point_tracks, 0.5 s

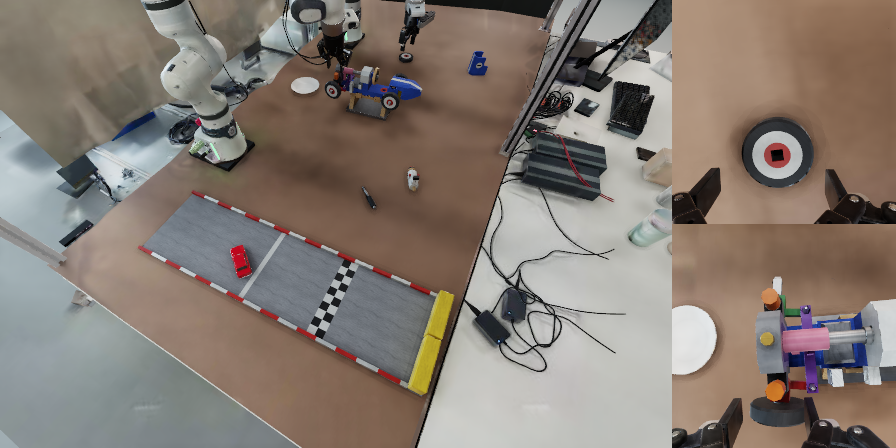R -1 -639 1234, 5 30 95, 90 39 -17, 56. L 373 -924 1584, 2 55 83, -65 64 -41, 87. Camera 869, -2 -56 -83
0: (334.0, 41.8, 1.119)
1: (327.3, 64.7, 1.240)
2: (344.2, 70.2, 1.227)
10: (411.5, 22.2, 1.485)
11: (401.4, 51.8, 1.562)
12: (412.7, 43.6, 1.607)

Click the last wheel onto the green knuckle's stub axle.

0: (331.5, 46.7, 1.140)
1: (326.8, 70.2, 1.261)
2: (343.7, 74.1, 1.243)
10: (411.5, 22.6, 1.485)
11: (401.4, 52.2, 1.562)
12: (412.8, 44.0, 1.607)
